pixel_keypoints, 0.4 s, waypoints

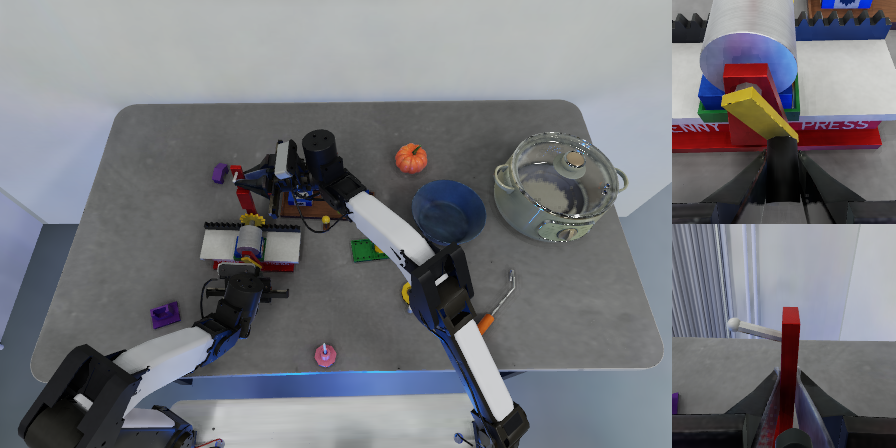R -192 -87 822, -99 4 13, 2 -89 46, 8. L -180 115 921, 2 -37 93, 100 3 -1, 18. Camera 914, 0 -47 -88

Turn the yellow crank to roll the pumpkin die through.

R463430500404442502406429498 L415618484434574486420573487
